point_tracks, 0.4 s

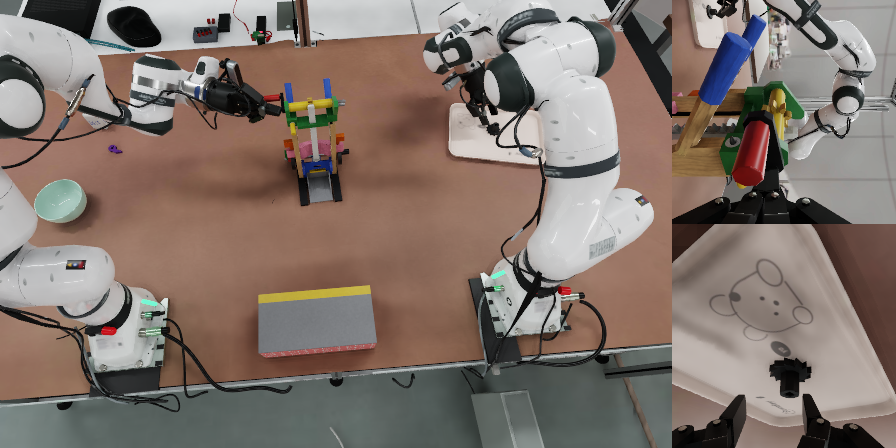R 493 -342 1243, 51 73 46, 65 -67 36, 51. L -151 -284 971, 96 27 -13, -1 -41 -91, 0. Camera 1050, -1 -42 -91
0: (476.9, 83.8, 1.188)
1: (484.0, 123.8, 1.230)
2: (495.1, 111.0, 1.256)
10: (231.7, 100.0, 0.986)
11: (275.2, 108.1, 0.961)
12: (276.4, 113.5, 0.980)

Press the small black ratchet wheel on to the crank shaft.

0: (476.6, 81.3, 1.192)
1: (485.4, 120.6, 1.234)
2: (496.9, 106.9, 1.256)
10: (231.7, 100.0, 0.986)
11: (275.2, 108.0, 0.961)
12: (276.4, 113.5, 0.980)
